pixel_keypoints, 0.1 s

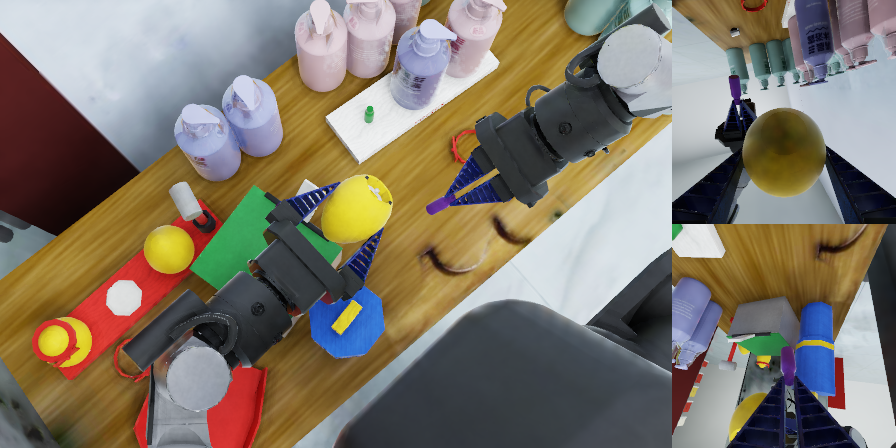R 157 -36 917, -62 41 67, 55 84 -1, 11. L 24 -16 864, 65 -64 41, -69 -73 -4, 76. Camera 1135, 0 -20 -98

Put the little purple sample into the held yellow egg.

R702368464617429457626448459 L454577500497446500541515500
